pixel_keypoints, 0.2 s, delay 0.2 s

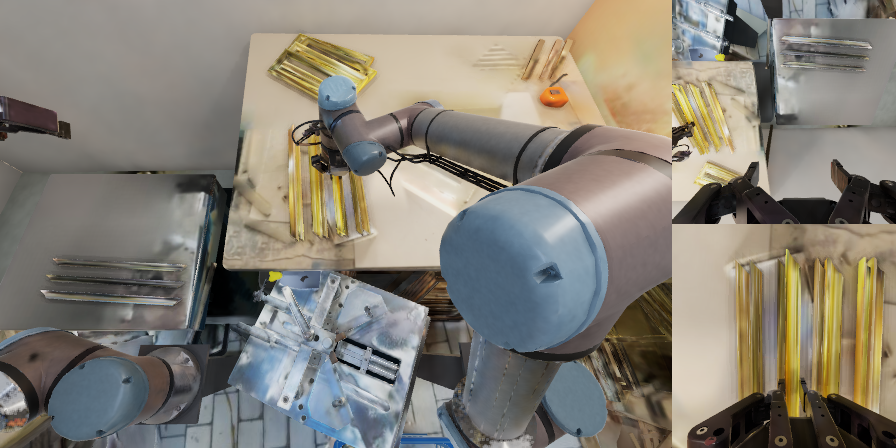R -2 -147 841, -1 35 94, -100 7 -4, 21. L -445 -137 423, -2 -6 100, -100 1 -2, 88. Camera 764, 1 -40 -92

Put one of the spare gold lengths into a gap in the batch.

R492392501496428500490428501
